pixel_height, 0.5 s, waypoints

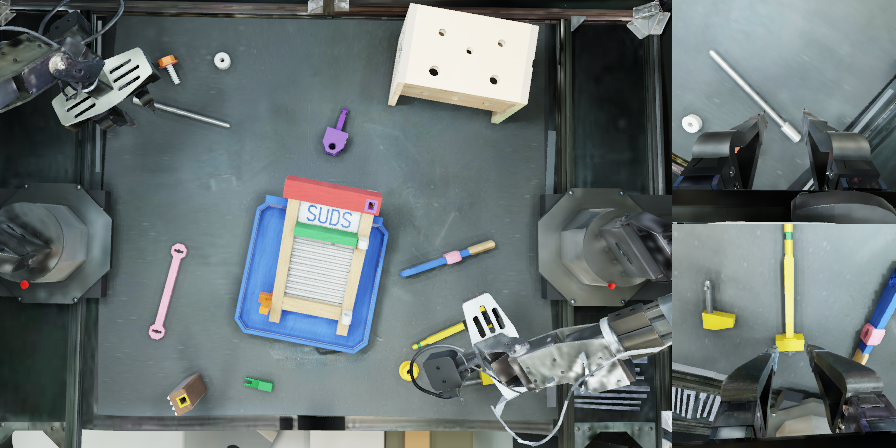R 255 791 -134, 3 100 2, -40 0 92, 28. L -300 768 217, 12 99 -1, -86 10 -51, 31. Camera 859, 2 100 5, 100 -2 0

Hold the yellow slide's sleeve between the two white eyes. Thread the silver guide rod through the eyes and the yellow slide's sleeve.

R481329068500500500499 L122096074481428495499
